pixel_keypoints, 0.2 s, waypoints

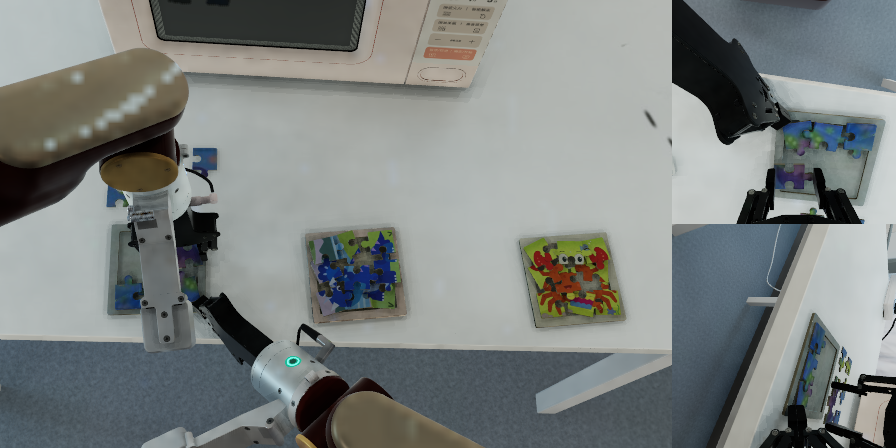R -150 91 897, -62 -35 70, -30 -72 -62, 0. L -171 32 892, -3 40 91, -99 12 -8, 37. Camera 892, 8 -36 -93

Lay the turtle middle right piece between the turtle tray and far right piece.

R426694499371630500363612500 L330471497324543498371535498
